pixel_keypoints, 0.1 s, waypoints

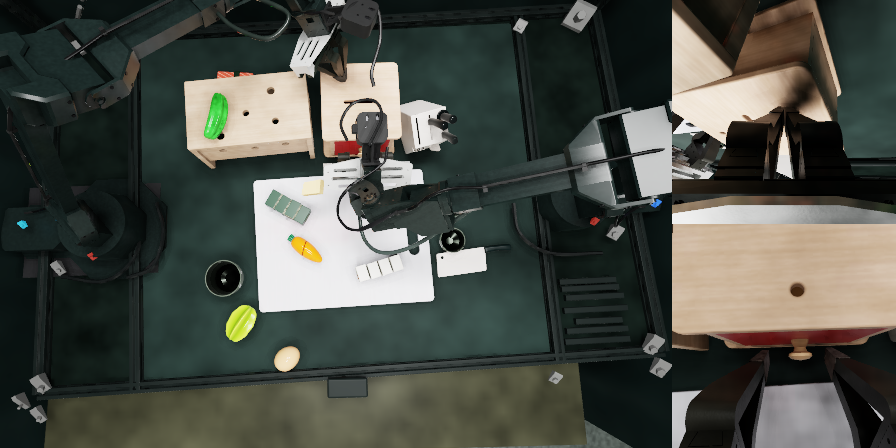R 49 -131 701, -5 -55 83, 100 -3 4, 45. L 9 -275 669, 45 42 79, 37 -89 26, 0. Camera 734, 0 -14 -99

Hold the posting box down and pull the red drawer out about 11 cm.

R533443521512401519541399516 L472199509506275508502288508
